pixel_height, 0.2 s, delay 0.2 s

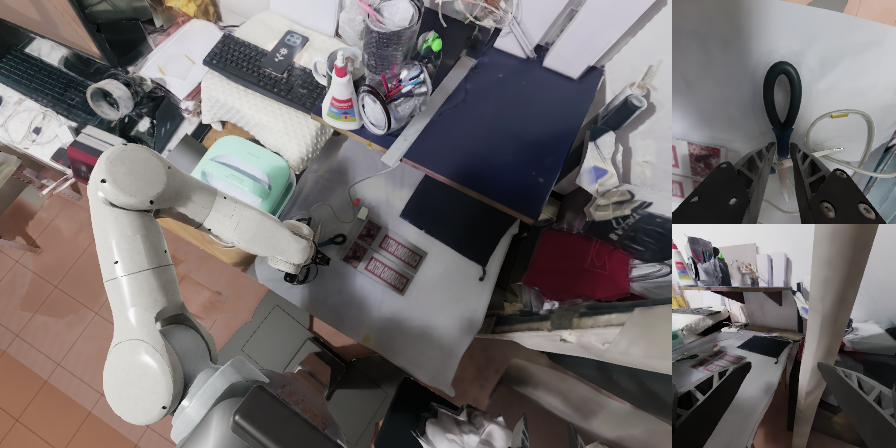R 390 704 -174, 19 25 95, 98 0 -20, 82. L -75 934 202, 6 99 15, -93 0 37, 17. Camera 966, 0 95 30, 100 0 0

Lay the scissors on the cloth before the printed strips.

L314253038500500500483
